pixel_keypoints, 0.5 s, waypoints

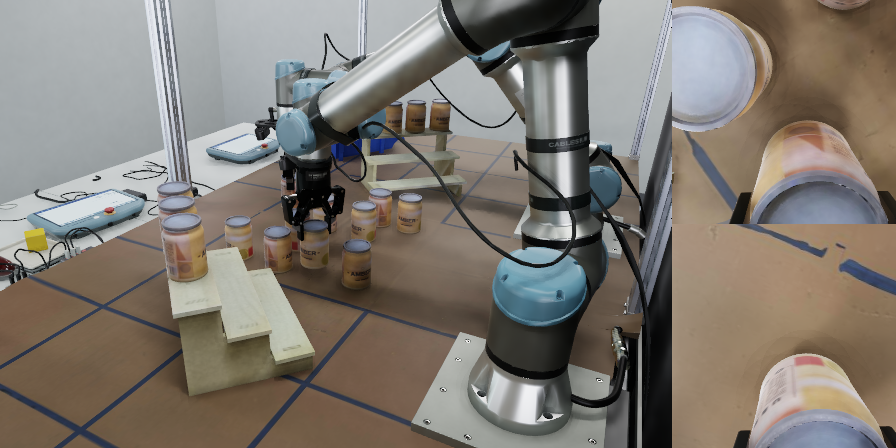R -120 -112 1443, -1 91 41, 10 -41 91, 65. L -47 21 1143, -1 91 41, 87 -20 45, 64. Camera 593, 0 -91 -41

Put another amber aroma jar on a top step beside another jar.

R489311540484377555493372523 L448401341455486351445499345
